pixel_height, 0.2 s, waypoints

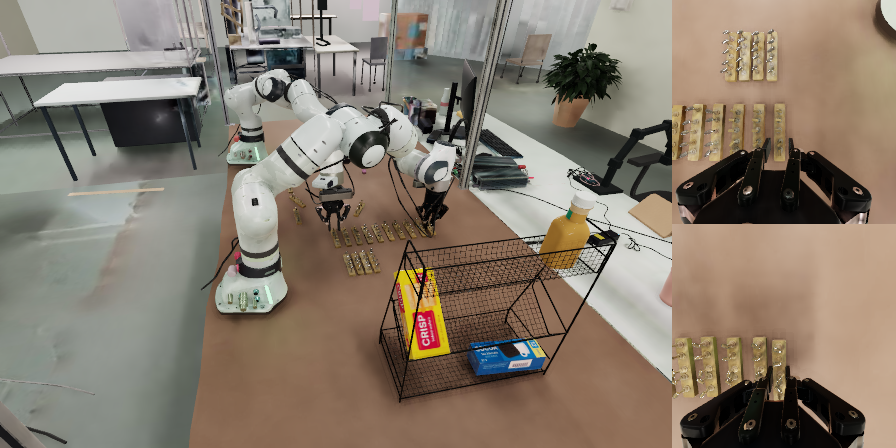R 380 843 1221, -3 100 -1, 98 3 19, 22. L -6 820 1170, 4 97 -25, -98 0 -19, 34. Camera 865, 0 57 82, 100 0 0

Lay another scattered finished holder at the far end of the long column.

R430226014501500498478 L335233018500500499499
